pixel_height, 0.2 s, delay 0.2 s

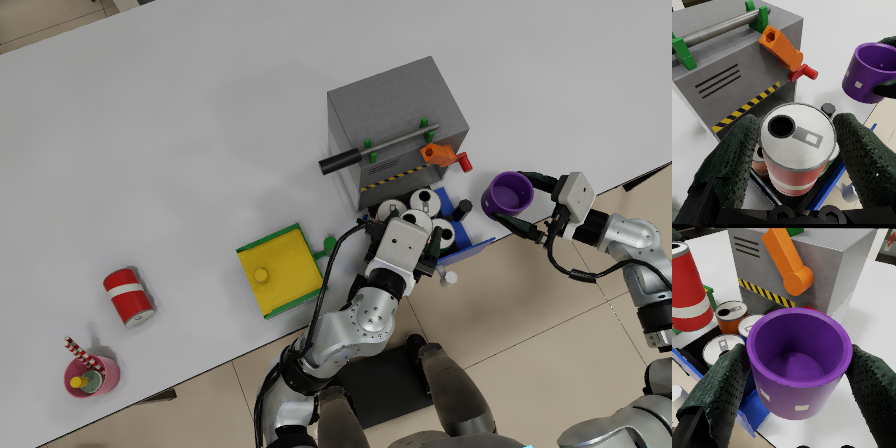R 262 703 259, -82 30 49, 52 0 86, 64. L 110 666 200, 39 41 83, 91 -2 -42, 52. Camera 869, 0 96 29, 100 0 0

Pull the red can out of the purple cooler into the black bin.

R511197166500500500459 L415226204501500500459
